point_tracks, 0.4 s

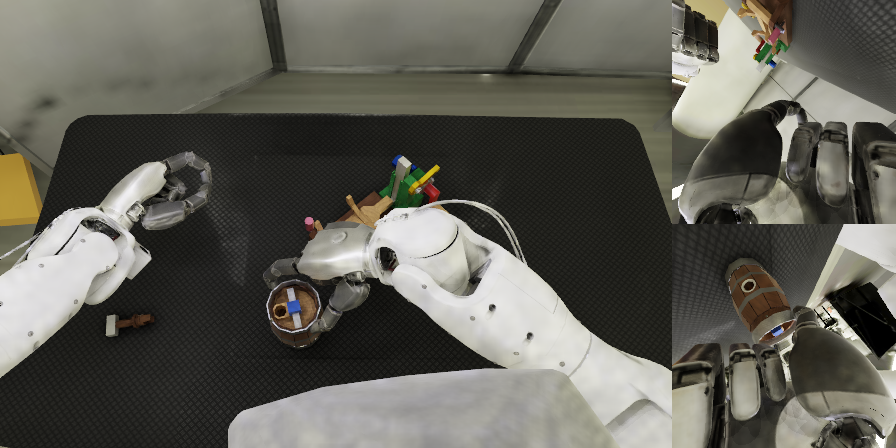R -50 116 680, -37 67 64, 69 66 -29, 74, tips -52 -55 202, -49 -143 202, -18 -77 99, 1 -78 93, 19 -85 82. L -197 -66 734, 82 -4 57, -31 -87 38, 0, tips -38 94 188, -39 99 189, -21 74 101, -1 77 95, 18 83 84. Camera 786, 0 -42 -91
0: (332.0, 251.0, 0.604)
1: (280.9, 280.8, 0.694)
2: (323.9, 326.5, 0.666)
3: (-0.052, -0.055, 0.202)
4: (-0.049, -0.143, 0.202)
5: (-0.018, -0.077, 0.099)
6: (0.001, -0.078, 0.093)
7: (0.019, -0.085, 0.082)
10: (130.0, 181.7, 0.666)
11: (210.2, 177.1, 0.738)
12: (212.9, 187.7, 0.731)
13: (-0.038, 0.094, 0.188)
14: (-0.039, 0.099, 0.189)
15: (-0.021, 0.074, 0.101)
16: (-0.001, 0.077, 0.095)
17: (0.018, 0.083, 0.084)

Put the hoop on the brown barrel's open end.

0: (332.1, 252.7, 0.609)
1: (290.9, 292.1, 0.693)
2: (313.9, 316.7, 0.678)
10: (130.0, 181.7, 0.666)
11: (210.2, 177.1, 0.738)
12: (212.8, 187.7, 0.731)
